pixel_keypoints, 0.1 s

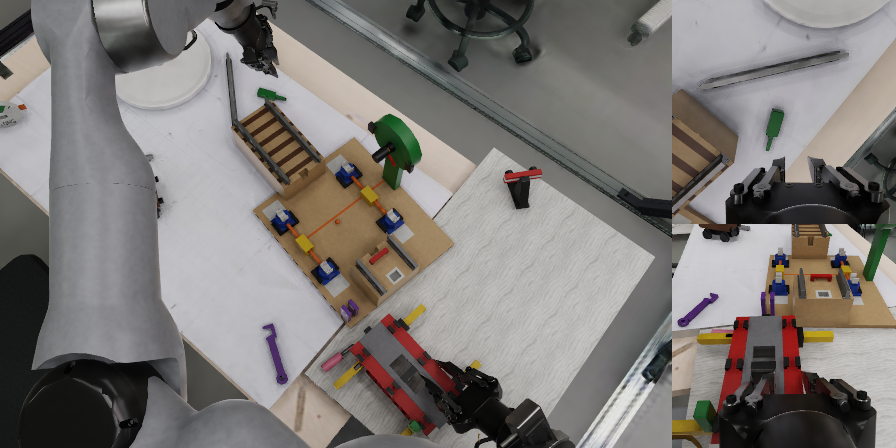R 147 228 946, -51 -29 81, 75 -62 25, 30. L -114 -293 1141, 27 24 93, 3 -97 24, 25. Camera 1016, 0 -37 -93

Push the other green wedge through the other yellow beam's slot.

R648779500585730501602704499 L413216505434262505429288504
